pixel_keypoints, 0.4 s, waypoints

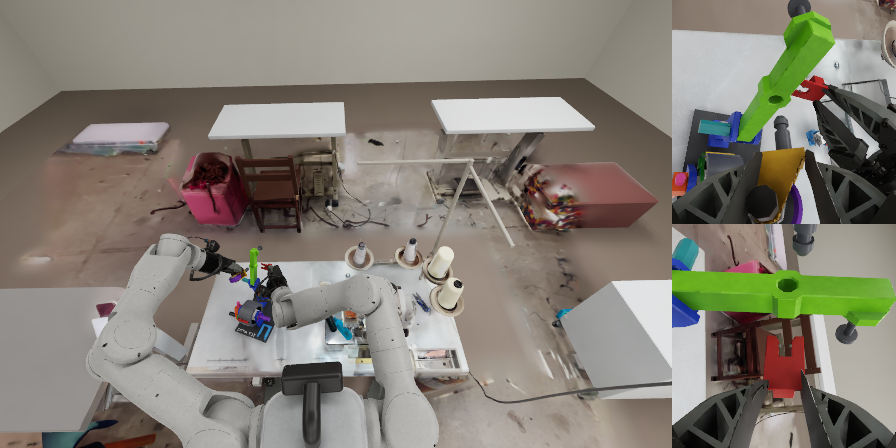R -268 180 1116, -44 -43 79, 11 -90 -43, 25. L -367 175 1049, 53 35 77, 85 -22 -49, 33. Camera 1216, -2 -66 -75

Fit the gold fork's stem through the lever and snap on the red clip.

R442594499434572496434562501 L380557519411568520404570514
